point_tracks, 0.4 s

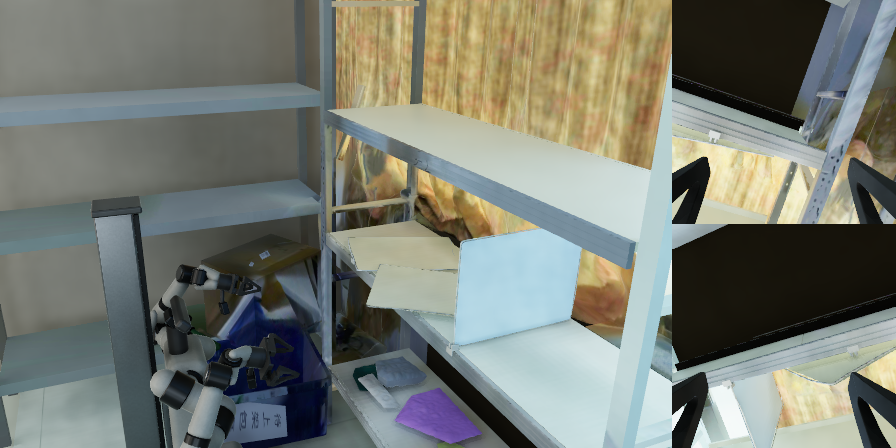R -122 385 1720, 88 21 42, -22 -61 76, 89. L -289 224 2164, 89 22 41, -42 2 91, 89. Base. Camera 855, 0 -94 -34
0: (252.0, 356.9, 1.669)
1: (295.8, 377.5, 1.678)
2: (289.2, 346.9, 1.761)
10: (221.0, 281.5, 2.115)
11: (249.3, 286.7, 2.214)
12: (258.6, 289.0, 2.115)
base: (0.000, 0.000, 0.000)

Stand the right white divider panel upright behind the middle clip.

base: (0.013, 0.003, 0.000)
